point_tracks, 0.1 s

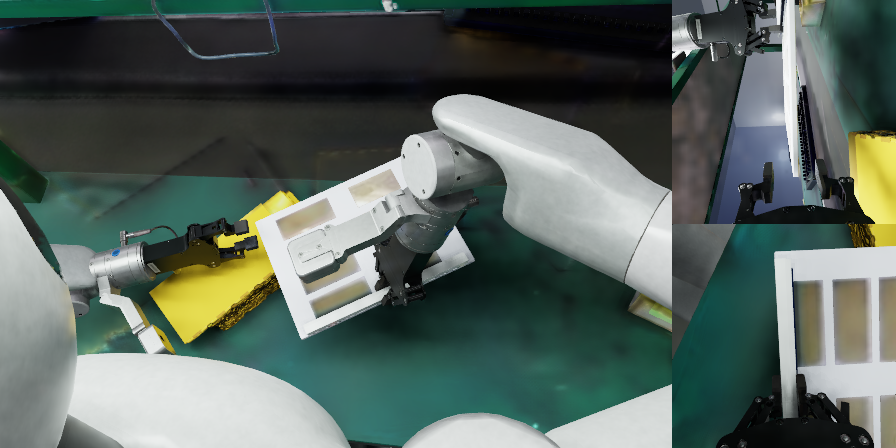R 64 82 760, -18 56 81, -38 -80 46, 13. L -130 18 846, 97 -26 -4, 16 47 87, 40. Camera 873, -17 -43 -89
0: (415.0, 238.4, 0.663)
1: (393.0, 301.5, 0.752)
2: (381.8, 278.7, 0.768)
10: (159.6, 258.8, 0.850)
11: (248.3, 246.2, 0.872)
12: (235.7, 226.9, 0.819)

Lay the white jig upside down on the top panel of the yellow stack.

0: (415.0, 237.7, 0.662)
1: (390.7, 296.1, 0.755)
2: (384.0, 282.4, 0.765)
10: (172.9, 255.4, 0.855)
11: (261.0, 244.1, 0.873)
12: (248.7, 226.5, 0.820)
